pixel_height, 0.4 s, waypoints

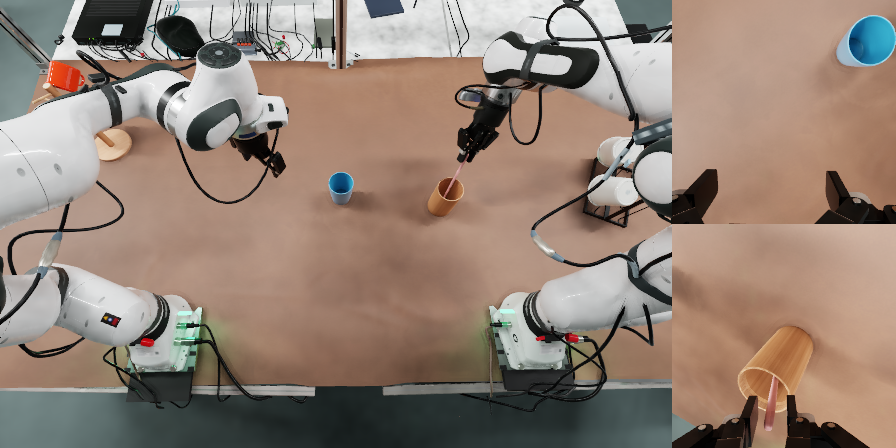R 364 845 524, -24 86 -45, 90 37 23, 27. L -197 761 448, 0 100 0, 84 0 -53, 89. Camera 1038, -1 93 36, 100 1 0

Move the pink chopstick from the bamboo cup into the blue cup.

R466159196501500500473 L263167277500500500501
